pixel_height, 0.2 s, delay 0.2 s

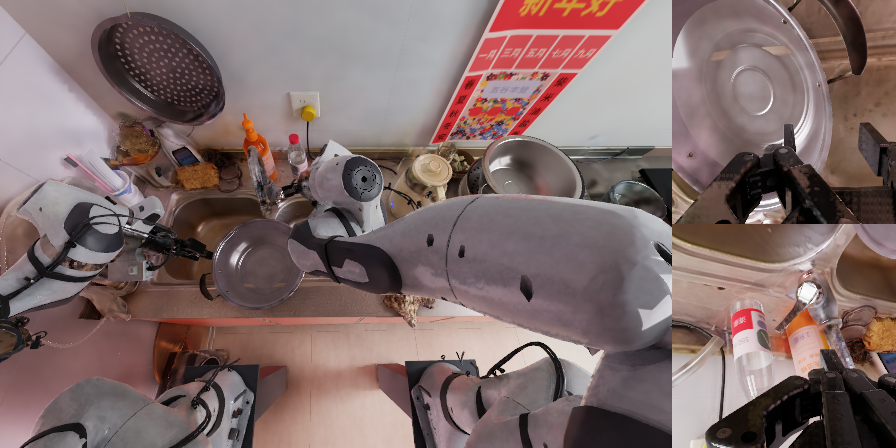R -92 590 381, -41 79 47, -87 -18 -46, 0. L -362 693 216, 43 90 -3, -90 43 6, 51. Camera 825, 2 91 42, 100 -2 0

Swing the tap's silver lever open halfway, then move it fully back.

R293179206509502499501 L202256132500500500499
